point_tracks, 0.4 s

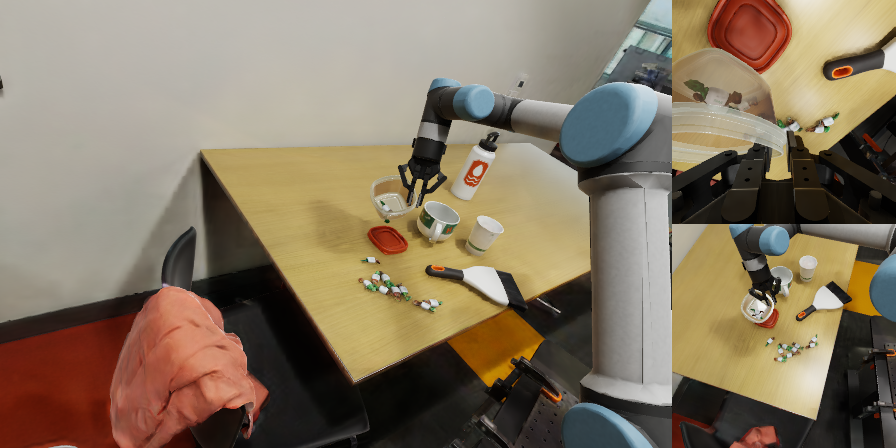R 207 -65 1042, -23 96 19, 95 26 -16, 14. Camera 661, 29 -78 -56
0: (427.3, 154.1, 1.020)
1: (408.7, 197.8, 1.045)
2: (421.4, 200.9, 1.039)

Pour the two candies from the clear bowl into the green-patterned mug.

0: (456.0, 131.8, 1.006)
1: (439.3, 173.8, 1.071)
2: (446.4, 176.2, 1.064)
